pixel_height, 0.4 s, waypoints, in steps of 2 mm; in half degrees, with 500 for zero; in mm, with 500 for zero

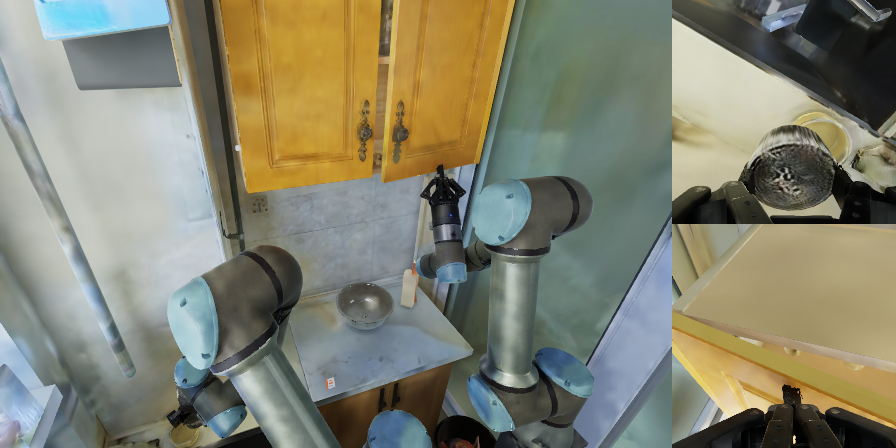R 304 323 906, -3 -73 68, -100 0 -5, 0. L -415 943 566, -28 93 24, -65 0 -76, 65. Camera 1055, 0 49 87, 100 0 0

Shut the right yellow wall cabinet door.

R437169366500498500499 L190414053500500500460
